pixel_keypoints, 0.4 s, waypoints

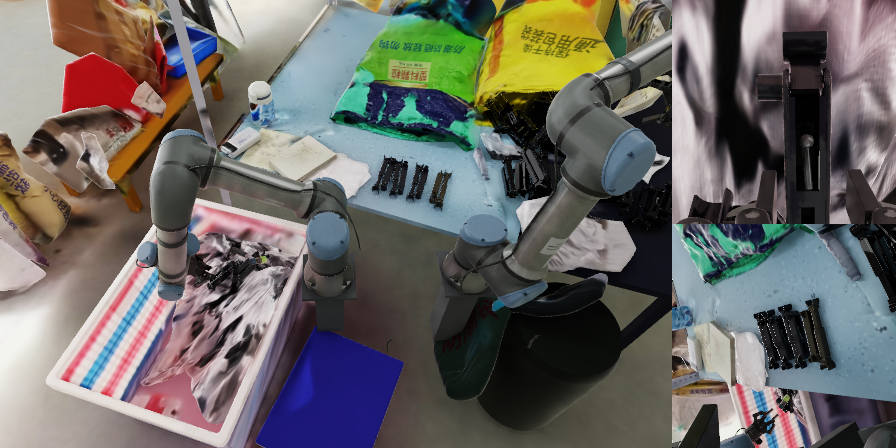R 774 -305 1199, -65 12 75, 52 79 32, 88. L -474 183 1759, 43 30 85, -46 -74 49, 35. Camera 1968, 0 -62 -79

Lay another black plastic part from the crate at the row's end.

R853300500 L356564509375562512382587506
